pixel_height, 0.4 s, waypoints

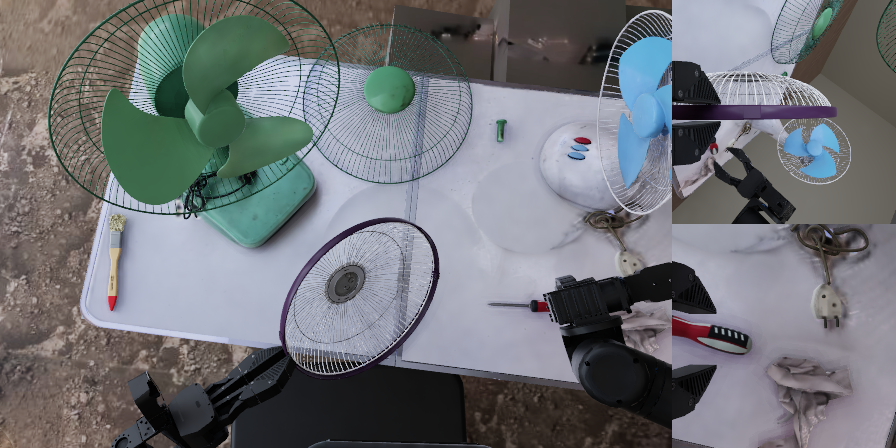R 412 927 60, 30 95 6, 23 -1 -97, 50. L -81 830 -27, 82 15 56, 52 -61 -59, 16. Camera 993, 0 98 22, 100 0 0

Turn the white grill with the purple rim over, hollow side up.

R571307067500500500501 L285359129478496475484
